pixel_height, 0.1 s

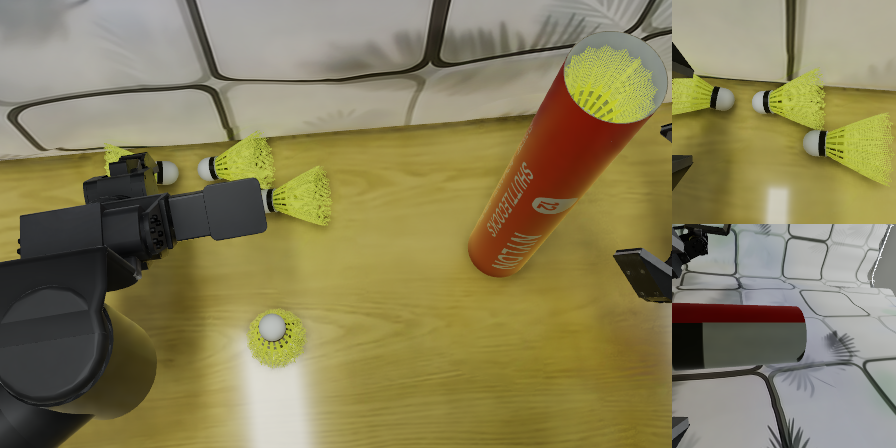R 229 567 221, -82 -43 38, 42 0 91, 106. L -187 759 269, -2 89 46, 16 46 -87, 58. Camera 844, 0 95 31, 100 0 0

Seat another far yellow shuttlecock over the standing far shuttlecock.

R638178277500500500499 L149194086498501506501
